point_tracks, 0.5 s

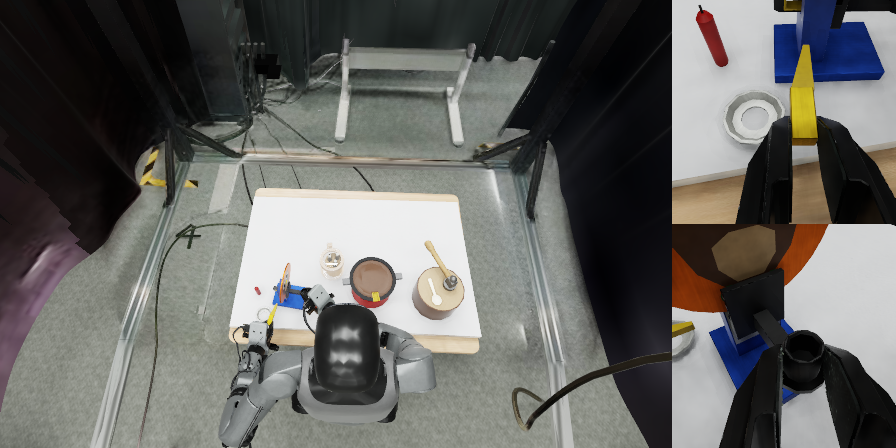R -97 217 1180, -69 -37 62, 67 -64 37, 21. L -207 309 1155, 19 -51 84, 98 18 -11, 14. Camera 1224, 0 -50 -87
0: (331.5, 312.0, 1.106)
1: (300.9, 297.1, 1.173)
2: (310.0, 288.0, 1.188)
10: (254.8, 354.9, 1.054)
11: (274.3, 324.8, 1.153)
12: (263.9, 322.6, 1.157)

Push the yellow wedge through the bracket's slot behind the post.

0: (331.6, 311.9, 1.106)
1: (303.3, 294.7, 1.177)
2: (307.7, 290.3, 1.184)
10: (255.6, 348.0, 1.055)
11: (271.7, 317.6, 1.155)
12: (265.5, 316.4, 1.157)
